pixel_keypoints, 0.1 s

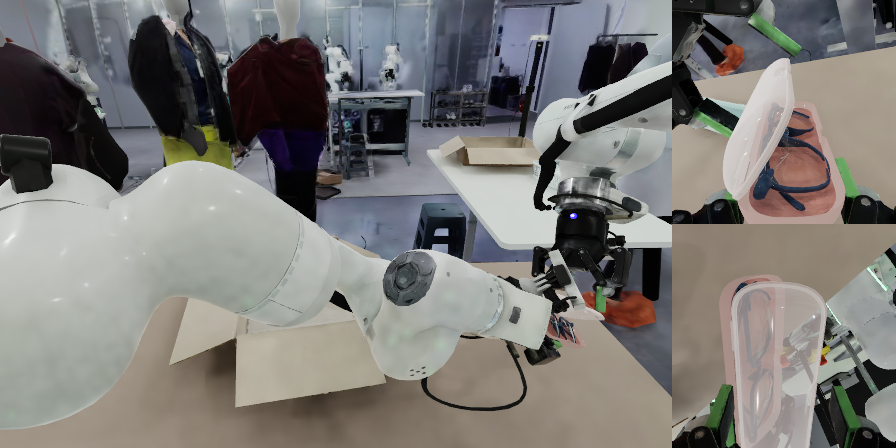R 399 137 622, -24 95 -22, 59 -3 -80, 72. L 344 173 617, 77 32 55, 18 72 -67, 58. Camera 558, -3 -90 -43

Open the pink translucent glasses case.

R753510486708600509771621499 L667636499712670519697642480
